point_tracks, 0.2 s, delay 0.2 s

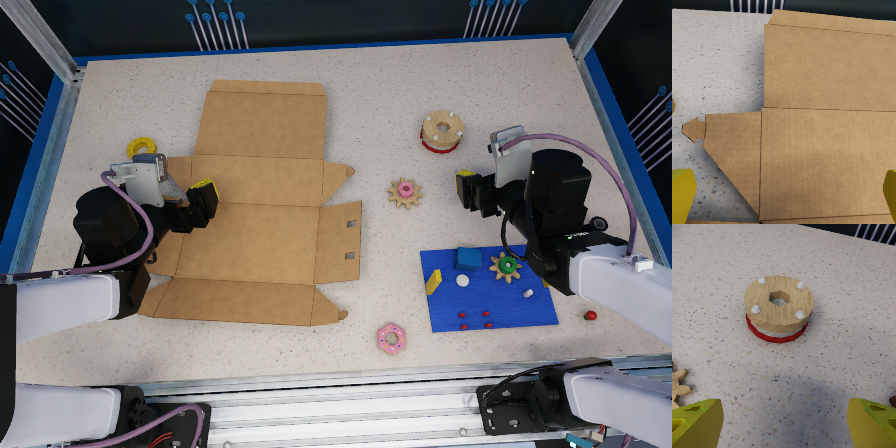R 251 -91 697, -18 -56 81, 95 -30 0, 61. L -269 -69 714, 19 -67 72, 98 6 -19, 93. Camera 696, -1 -42 -91
0: (523.5, 207.0, 0.600)
1: (461.7, 177.0, 0.697)
2: (507.7, 162.6, 0.698)
10: (144.4, 231.1, 0.628)
11: (210.6, 185.2, 0.703)
12: (151.3, 182.3, 0.725)

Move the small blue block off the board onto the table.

0: (529.5, 206.6, 0.554)
1: (466.4, 217.5, 0.670)
2: (501.5, 182.8, 0.672)
